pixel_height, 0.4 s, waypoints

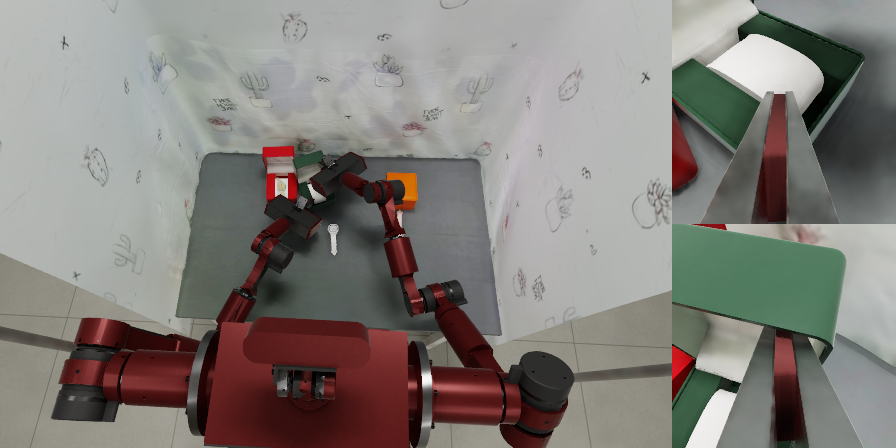R -38 1183 695, -50 58 65, 79 0 61, 0. L -72 1249 590, 44 56 70, 84 1 -54, 0. Camera 1300, 1 92 38, 100 -1 0

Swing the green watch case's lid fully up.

R327175116499503500513 L308204079500499500514
